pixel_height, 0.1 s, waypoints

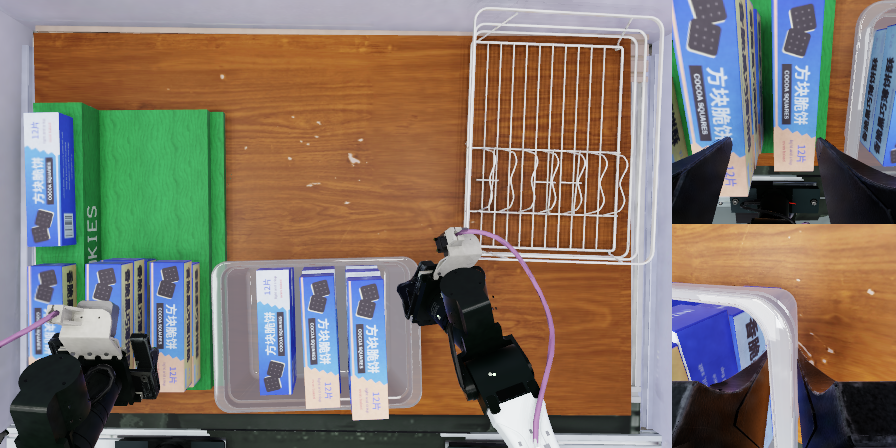R 121 865 -118, -37 82 44, 91 40 2, 17. L -293 741 -193, 1 87 49, 100 0 -1, 67. Camera 971, 0 100 -2, 100 0 0

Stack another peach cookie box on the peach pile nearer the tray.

R408286106500500500484 L155358237497495501501
